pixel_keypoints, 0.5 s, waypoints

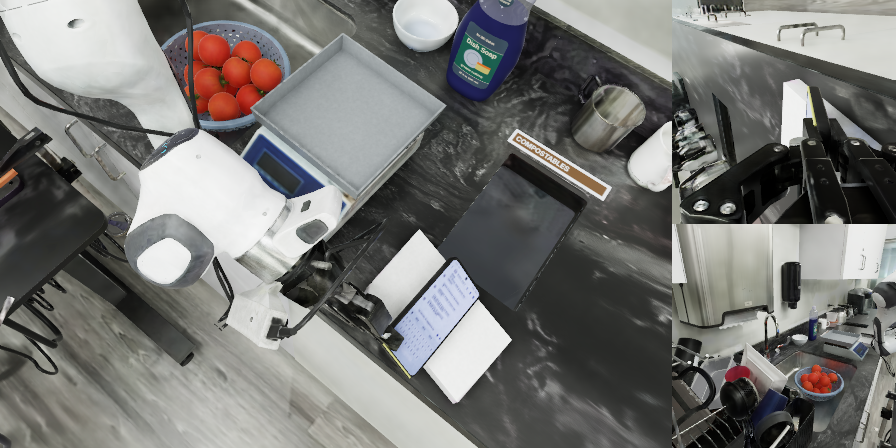R 66 142 603, 69 64 32, -43 1 90, 12. Camera 672, 6 -41 -91

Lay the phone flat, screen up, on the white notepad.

R494587515566671521558667502
